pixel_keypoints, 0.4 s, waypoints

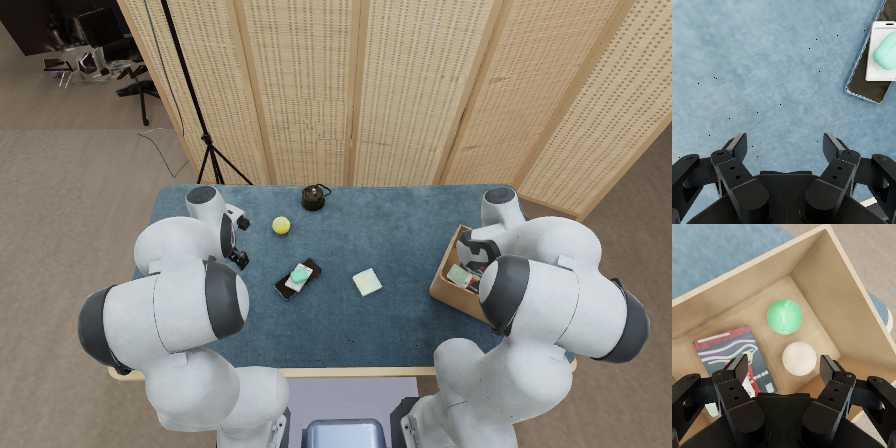R 499 132 1170, 31 62 72, 46 57 -68, 73. L -323 114 1175, -2 56 83, 88 40 -25, 78. Camera 1189, 2 -56 -83

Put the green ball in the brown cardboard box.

R662520453651540461678572453 L386524500409566499382544501
